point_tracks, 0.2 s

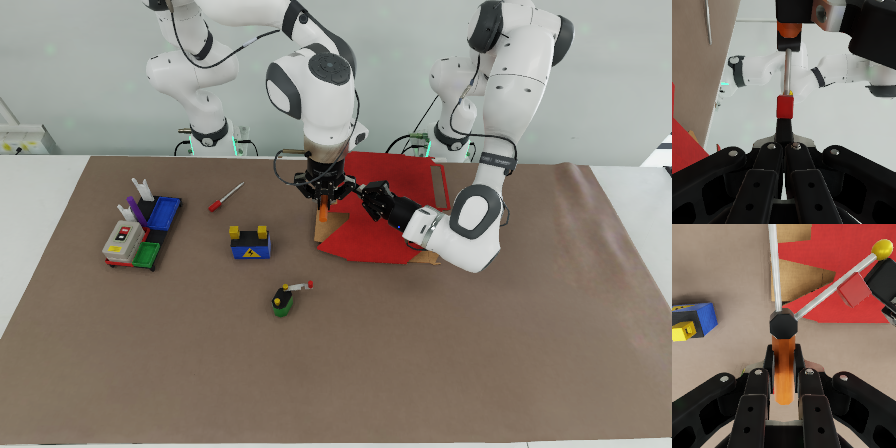R -27 -46 907, -5 60 80, 100 6 2, 18. L 45 -87 950, -81 -49 33, 3 -59 -80, 1. Camera 891, 4 -60 -80
0: (325.7, 166.7, 0.811)
1: (315.6, 203.6, 0.907)
2: (332.4, 204.6, 0.907)
10: (397.8, 211.4, 0.910)
11: (355.0, 184.6, 0.942)
12: (354.4, 190.3, 0.958)

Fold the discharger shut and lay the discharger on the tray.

0: (325.7, 165.0, 0.813)
1: (320.1, 201.7, 0.910)
2: (328.9, 203.1, 0.909)
10: (395.3, 211.5, 0.907)
11: (352.3, 184.5, 0.937)
12: (351.7, 190.4, 0.954)
